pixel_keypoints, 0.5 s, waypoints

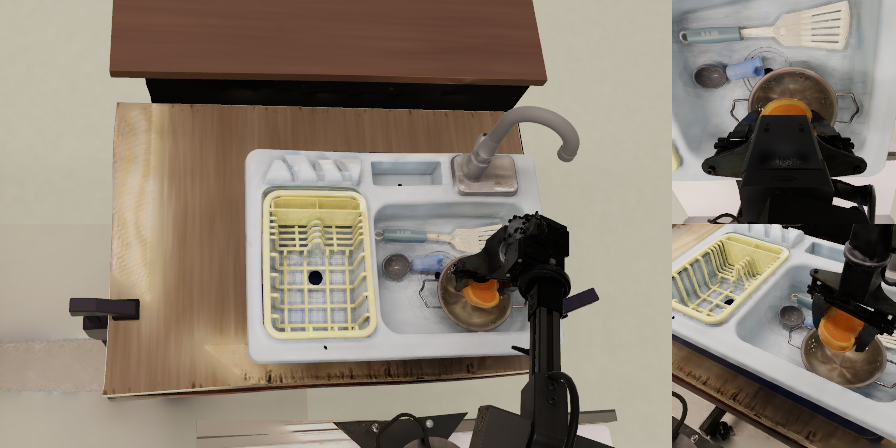R 177 71 890, -23 37 90, 97 13 20, 45. Camera 917, 16 -35 -92

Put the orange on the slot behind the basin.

R693502464639552475655555465
